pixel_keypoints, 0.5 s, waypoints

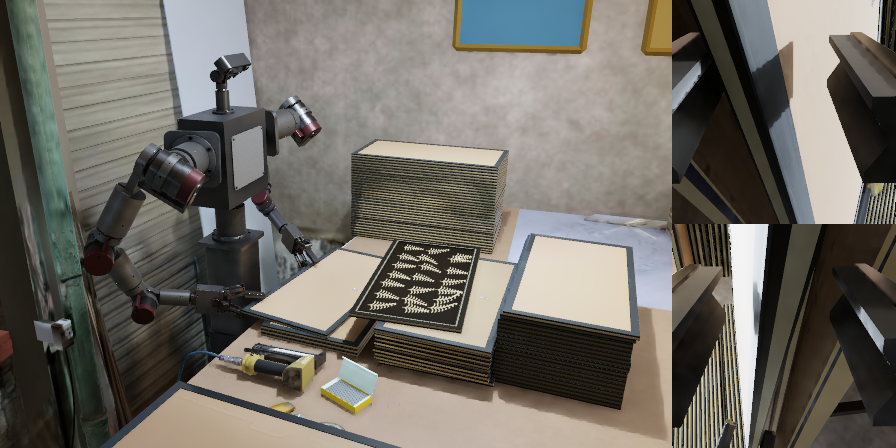R -244 251 1916, 97 9 24, -16 94 31, 38. L -80 152 2172, 54 60 -59, 21 -77 -60, 38. Camera 932, 0 -94 -34

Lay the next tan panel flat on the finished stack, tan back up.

R388613500426611503425621497 L462533500479561505478567495
